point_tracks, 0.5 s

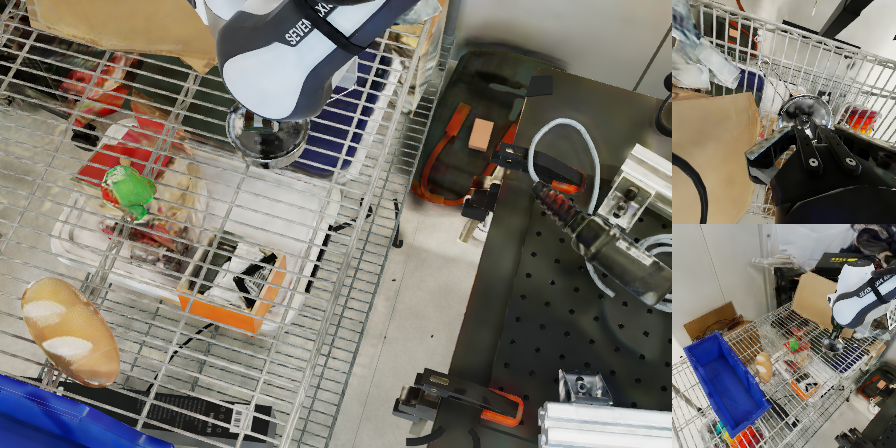R -79 -122 937, 0 43 90, -3 90 -43, 18. Camera 842, 0 -43 -90
0: (258.7, 53.3, 0.829)
1: (268.7, 104.2, 0.945)
2: (266.6, 131.8, 0.929)

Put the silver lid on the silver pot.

0: (254.9, 20.1, 0.781)
1: (267.5, 53.4, 0.912)
2: (261.3, 132.6, 0.867)
